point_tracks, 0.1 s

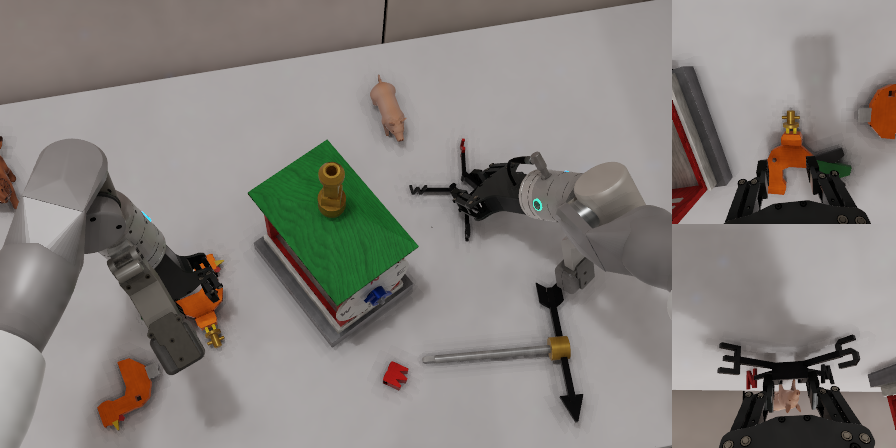R 171 -48 1147, -45 -12 88, -71 65 -27, 31. L -164 91 1036, 26 45 86, -87 49 1, 37. Camera 1065, 0 -39 -92
0: (529.5, 195.1, 1.041)
1: (482.5, 174.1, 1.154)
2: (456.2, 199.3, 1.140)
10: (149.1, 259.9, 0.933)
11: (173.0, 314.3, 1.036)
12: (215.9, 290.5, 1.035)

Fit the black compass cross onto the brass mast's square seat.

0: (532.2, 191.4, 1.030)
1: (480.0, 175.3, 1.141)
2: (462.3, 192.3, 1.131)
10: (149.2, 259.9, 0.933)
11: (172.8, 314.5, 1.036)
12: (216.2, 290.4, 1.035)
